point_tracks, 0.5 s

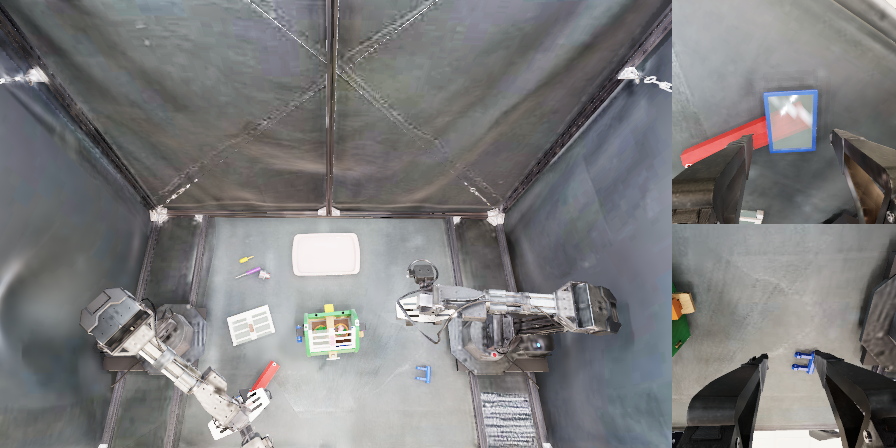R 224 262 1075, -3 44 90, 100 0 3, 35. L -243 503 1058, -3 44 90, -83 50 -27, 61. Camera 1243, 3 -44 -90
0: (428.4, 309.2, 0.967)
1: (408.0, 319.9, 1.074)
2: (427.9, 319.8, 1.076)
10: (237.0, 410.2, 0.950)
11: (232.2, 420.3, 1.047)
12: (259.1, 401.4, 1.069)

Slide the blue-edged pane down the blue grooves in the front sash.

0: (428.3, 309.2, 0.967)
1: (407.9, 319.9, 1.074)
2: (427.9, 319.8, 1.076)
10: (238.5, 410.9, 0.969)
11: (233.6, 420.8, 1.066)
12: (260.1, 402.3, 1.088)
